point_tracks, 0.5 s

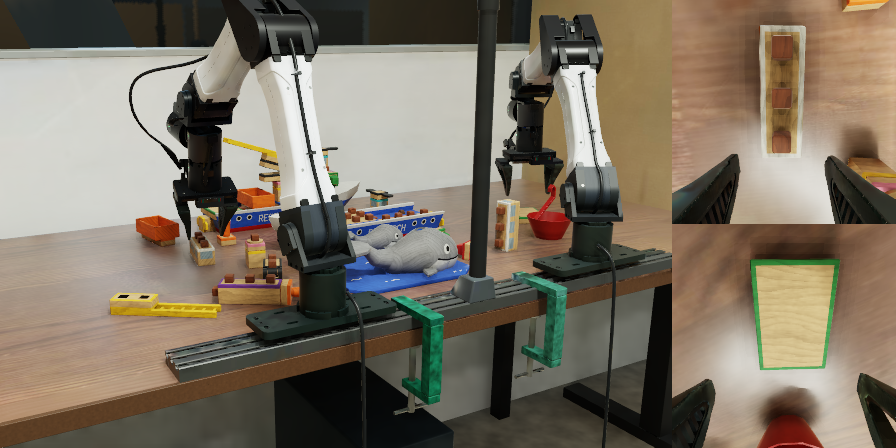R 430 -77 1566, 4 97 25, 100 -6 5, 89. L -235 11 1254, -8 88 47, 94 -9 34, 55. Camera 379, 0 -97 -24
0: (529.1, 136.2, 1.536)
1: (503.9, 191.0, 1.563)
2: (551.5, 188.4, 1.568)
10: (204.7, 169.1, 1.197)
11: (225.8, 228.4, 1.266)
12: (183.9, 232.3, 1.241)

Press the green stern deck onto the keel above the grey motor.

0: (535.3, 144.5, 1.536)
1: (509.2, 198.8, 1.561)
2: (556.7, 197.5, 1.565)
10: (204.7, 169.1, 1.197)
11: (225.9, 228.3, 1.266)
12: (183.8, 232.3, 1.241)
